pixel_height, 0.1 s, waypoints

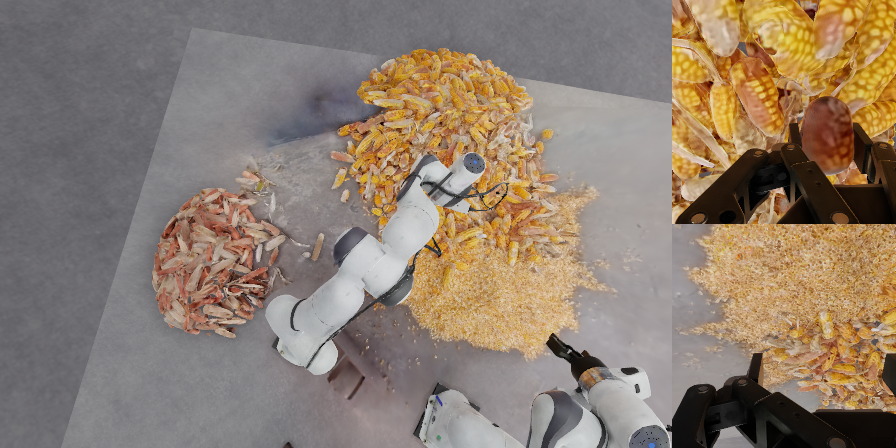R 643 990 -125, 22 89 39, -87 0 49, 88. L 407 1269 406, 1 100 5, -95 -1 31, 40. Camera 1374, 0 98 21, 100 0 0

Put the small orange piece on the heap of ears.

L441195091497500498460
